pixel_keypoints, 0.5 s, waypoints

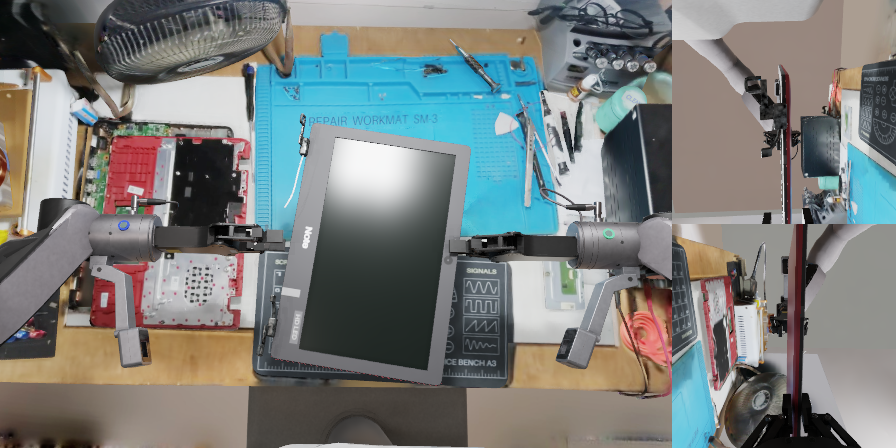R 144 27 787, -100 -2 1, 0 -21 -98, 8. L -76 21 789, 100 1 0, 0 21 98, 29. Camera 987, 0 -21 -98

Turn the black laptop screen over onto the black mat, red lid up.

R719537500619536495621532505 L376525500476534501474522496
